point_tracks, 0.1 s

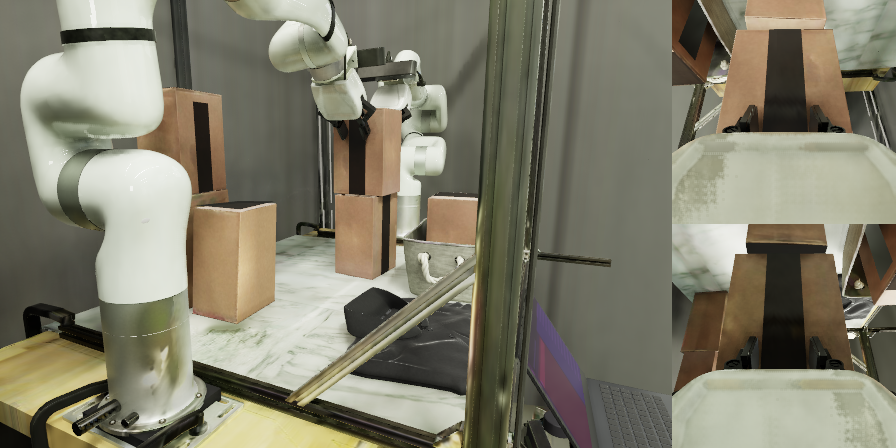R 116 -245 1106, -34 84 -43, 86 9 -50, 50. L 46 -218 988, 35 62 70, -86 -9 51, 51. Camera 330, 0 -98 -19
0: (391.7, 101.6, 1.158)
1: (367.5, 133.4, 1.124)
2: (391.2, 132.9, 1.089)
10: (337.8, 91.1, 0.904)
11: (342.2, 133.7, 1.006)
12: (368.2, 133.1, 0.971)

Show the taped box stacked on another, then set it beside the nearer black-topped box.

0: (393.9, 99.5, 1.150)
1: (368.2, 130.4, 1.116)
2: (391.7, 129.7, 1.078)
10: (333.5, 87.8, 0.899)
11: (340.9, 129.7, 1.002)
12: (365.8, 128.9, 0.965)
